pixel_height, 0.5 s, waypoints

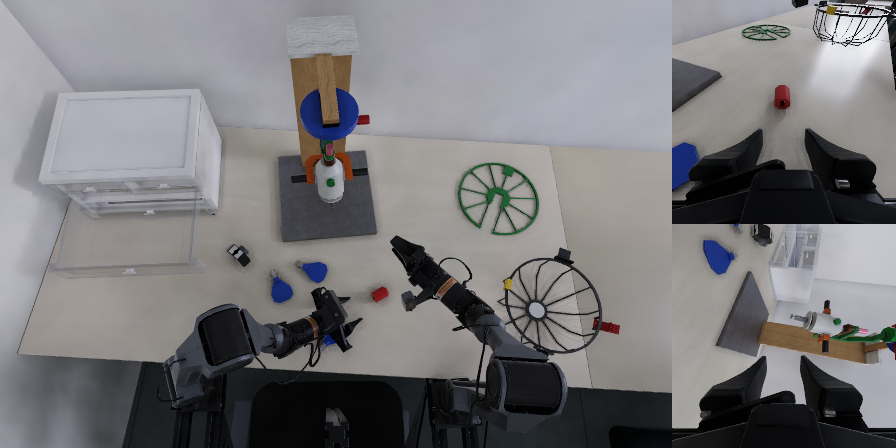R 158 899 307, -66 18 73, -21 -98 5, 43. L 58 1059 189, 72 57 40, 49 0 -87, 54. Camera 1088, 2 93 37, 100 -2 0

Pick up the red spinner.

R398254156487503496499 L355308042502500495501
